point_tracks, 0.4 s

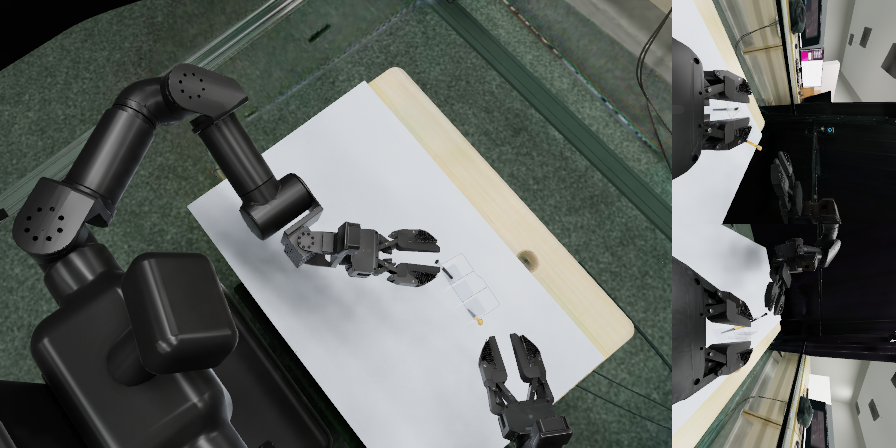R 294 206 1112, -13 -84 53, 99 -13 5, 28. L 181 66 1185, 98 9 16, -4 96 -28, 28. Camera 1325, 0 -28 -96
0: (523.8, 410.3, 1.049)
1: (490.7, 344.0, 1.111)
2: (517.4, 340.2, 1.114)
10: (370.4, 254.2, 1.166)
11: (433.3, 272.0, 1.178)
12: (433.2, 246.7, 1.192)

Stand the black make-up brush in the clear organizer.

0: (523.9, 410.3, 1.049)
1: (490.4, 344.0, 1.111)
2: (517.8, 340.2, 1.114)
10: (351.5, 248.1, 1.133)
11: (416.4, 266.9, 1.144)
12: (416.6, 240.5, 1.158)
